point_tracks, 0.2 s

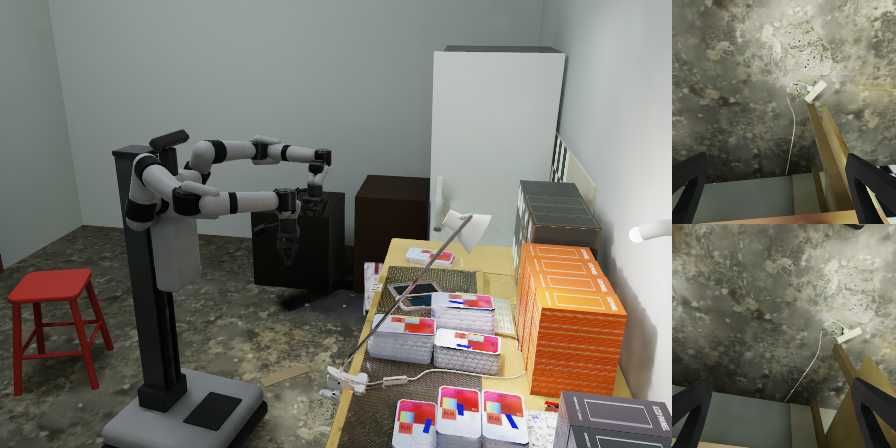R -154 104 1923, -1 94 35, -3 -35 94, 89. L -77 -22 2220, 0 94 35, 34 -33 88, 89. Base. Camera 863, 0 -94 -34
0: (288.0, 221.4, 1.881)
1: (288.0, 262.9, 1.872)
2: (289.6, 249.5, 1.974)
10: (315.0, 187.5, 2.179)
11: (320.7, 213.7, 2.269)
12: (310.0, 222.9, 2.172)
base: (0.000, 0.000, 0.000)

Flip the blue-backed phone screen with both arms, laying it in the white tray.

0: (287.9, 221.4, 1.881)
1: (288.0, 262.9, 1.872)
2: (289.6, 249.5, 1.974)
10: (315.1, 187.4, 2.179)
11: (320.8, 213.6, 2.268)
12: (310.0, 222.8, 2.172)
base: (0.010, 0.001, 0.000)
